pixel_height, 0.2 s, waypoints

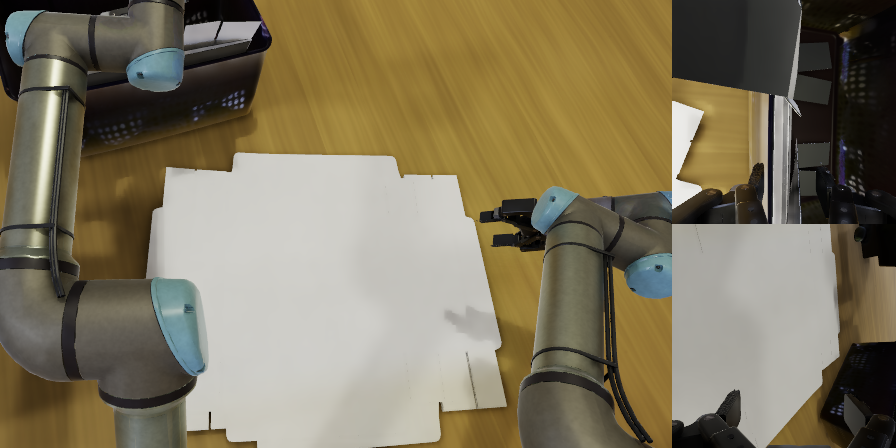R 429 844 440, -75 64 16, -63 -77 13, 85. L -209 806 743, -16 93 34, -39 -38 84, 45. Camera 1114, 15 88 45, 99 -16 0

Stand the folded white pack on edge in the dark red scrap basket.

R487229269500500500500 L160050333500500500500
